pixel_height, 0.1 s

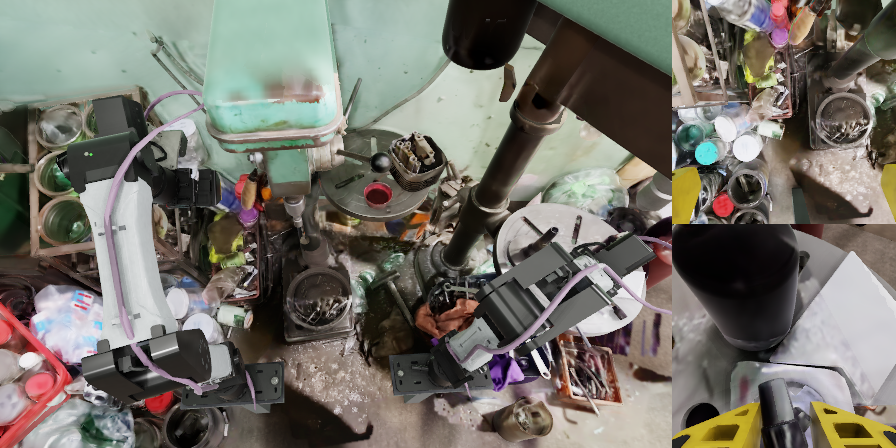R 573 765 339, 59 72 35, 51 0 -86, 24. L -278 555 403, -2 89 46, 100 -2 7, 94. Camera 1245, 0 85 52, 100 0 0

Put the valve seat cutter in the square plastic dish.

R591273478501496499483 L183194691500500500501
